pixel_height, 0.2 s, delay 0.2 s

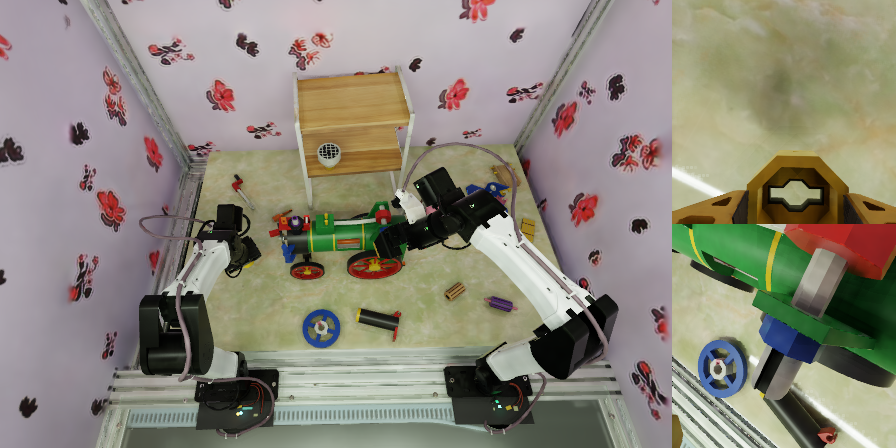R 122 730 395, -52 84 15, 78 40 48, 93. L -272 888 441, -5 94 33, 85 -13 51, 39. Camera 961, -2 85 53, 100 2 0

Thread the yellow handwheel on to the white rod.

R396244231 L249258093473477465461
